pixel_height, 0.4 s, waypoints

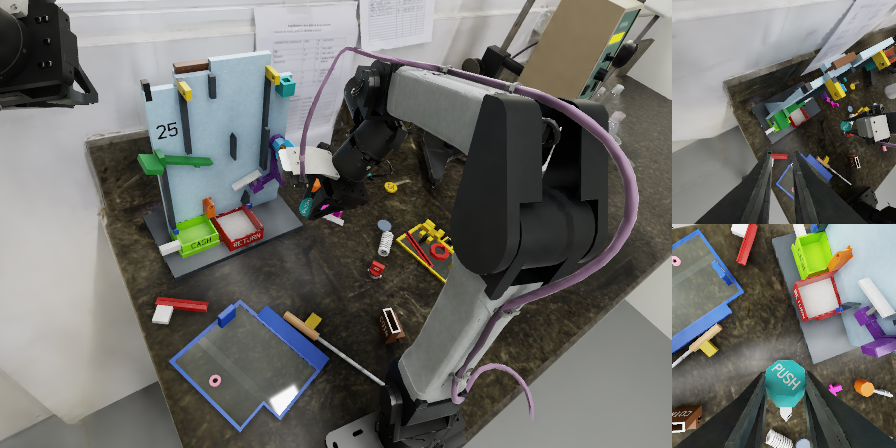R 51 445 429, -42 90 -4, -30 -9 95, 29. L -221 257 358, 20 78 60, 95 -30 8, 17. Camera 597, 15 74 66, 98 -20 0

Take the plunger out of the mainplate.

R312234081517478450489 L077095341500500500499
